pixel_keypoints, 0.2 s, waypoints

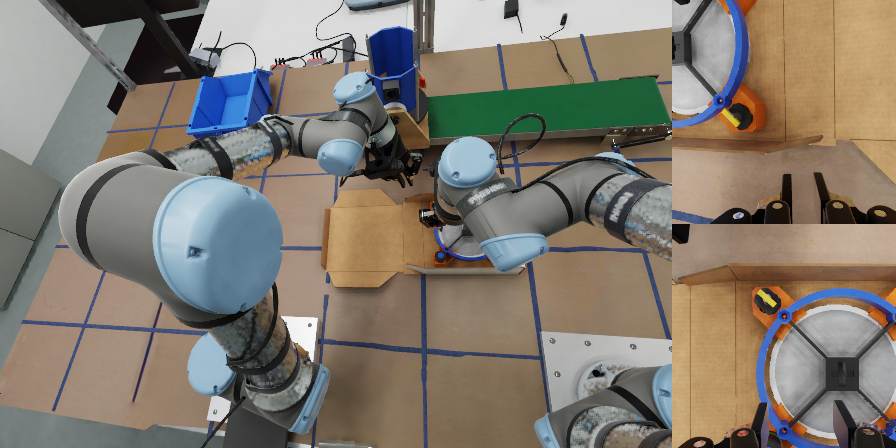R 265 3 784, 27 30 92, 96 -8 -26, 47. L 181 -109 884, 48 51 72, -87 15 47, 18. Camera 859, -22 -41 -89

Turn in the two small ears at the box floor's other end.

R581542499565556503598555502 L553391500565439498576436502
